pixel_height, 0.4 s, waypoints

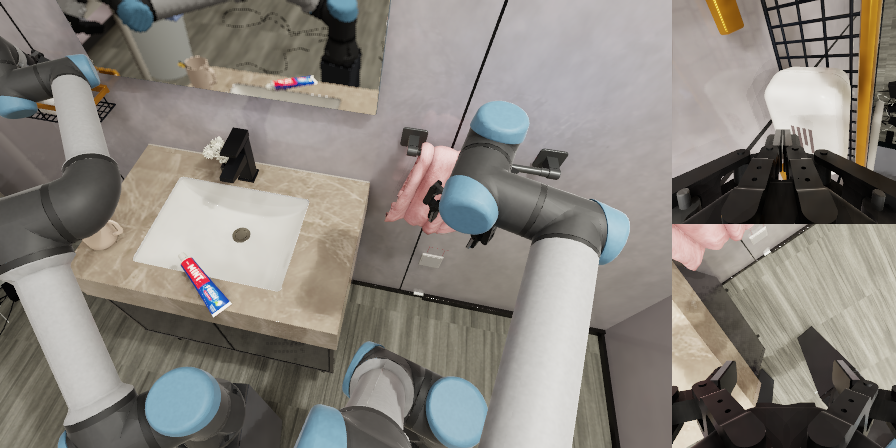R 244 655 420, 2 100 0, 72 -1 -69, 85. L -831 677 935, -25 77 59, -40 47 -78, 1. Camera 945, 1 83 55, 100 -1 0

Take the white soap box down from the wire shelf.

L042082258500500500499
